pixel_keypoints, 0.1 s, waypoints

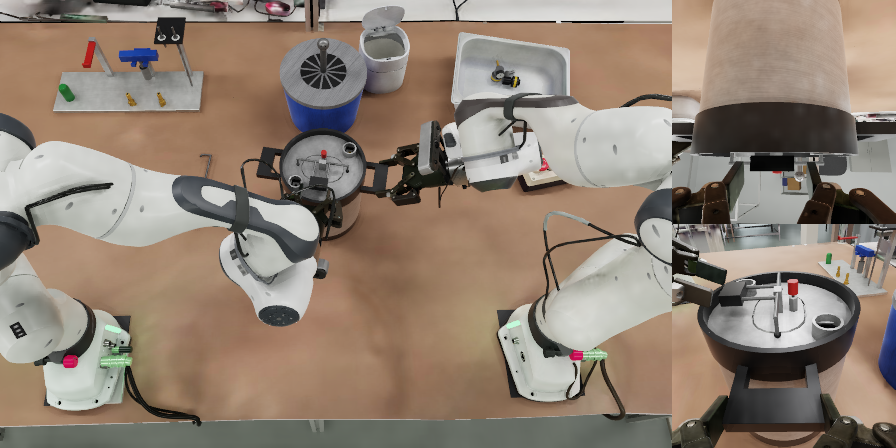R 100 -103 1221, -85 11 51, 14 -89 42, 77. L -46 -70 1151, 13 -64 76, -99 -14 4, 57. Camera 1250, 2 -42 -91

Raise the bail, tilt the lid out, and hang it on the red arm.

R592420500542450507545417493 L473500509466444508497450508
